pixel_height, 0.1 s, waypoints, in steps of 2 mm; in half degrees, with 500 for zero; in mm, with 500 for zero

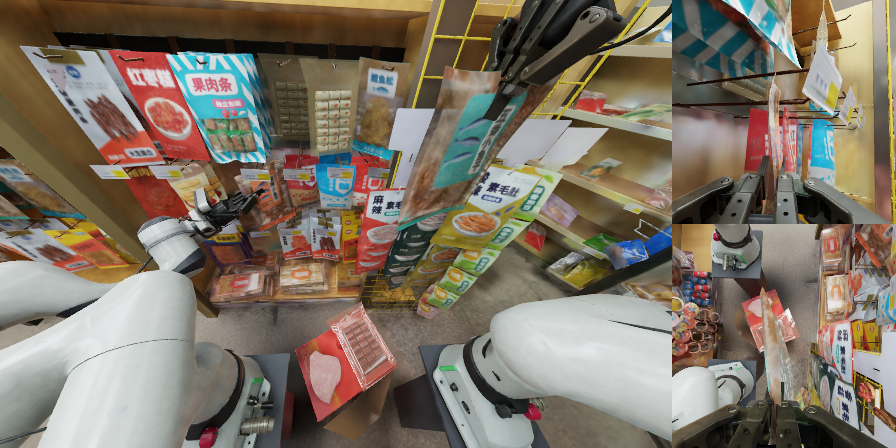R 209 56 285, -17 99 -2, -10 1 100, 4. L -254 385 556, 80 -30 52, 53 -7 -85, 10. Camera 1217, 2 70 72, 100 -3 0

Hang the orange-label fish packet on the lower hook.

R492108581500501500496 L261192415500501502499
